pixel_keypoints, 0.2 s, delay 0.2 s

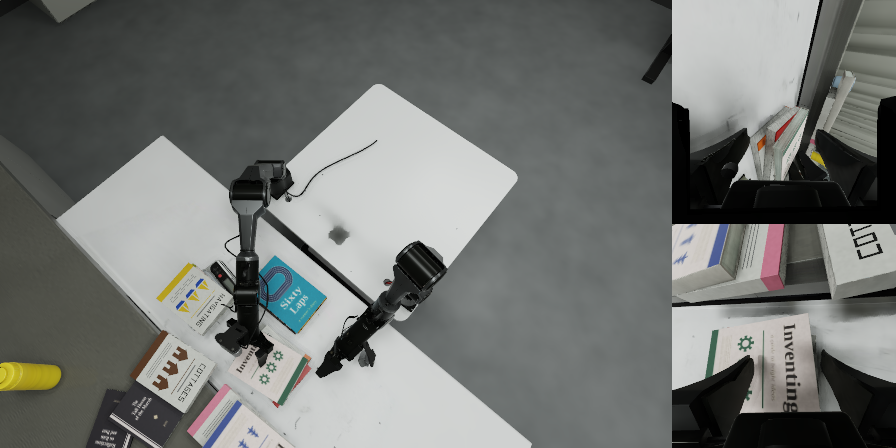R -243 366 1043, -8 87 49, -82 -34 47, 86. L -28 396 1037, -68 70 21, -24 5 -97, 84. Camera 1181, 0 -39 -92

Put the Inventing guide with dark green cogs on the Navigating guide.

R421653492437715491408684495 L519669500485722496495697504
